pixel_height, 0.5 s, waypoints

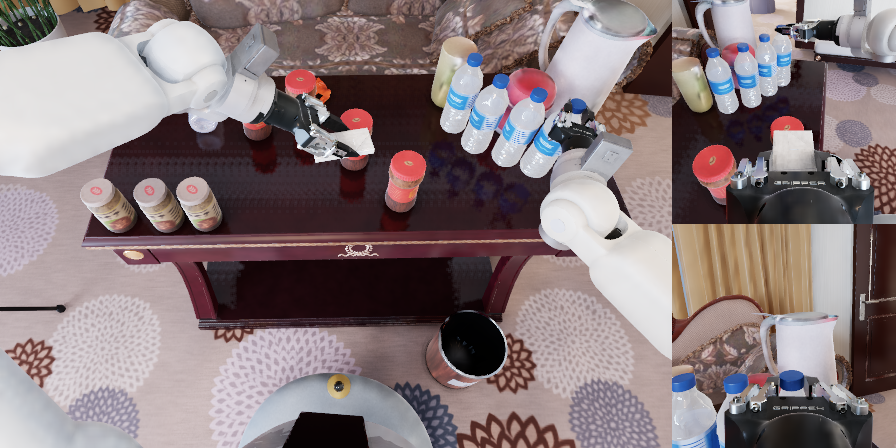R 453 565 579, 34 17 93, 93 8 -35, 29. L 25 538 465, 74 66 14, 20 -1 -98, 50. Camera 764, 0 87 50, 100 0 0

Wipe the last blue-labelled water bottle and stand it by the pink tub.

R579109193499502498471 L350138233502498499457
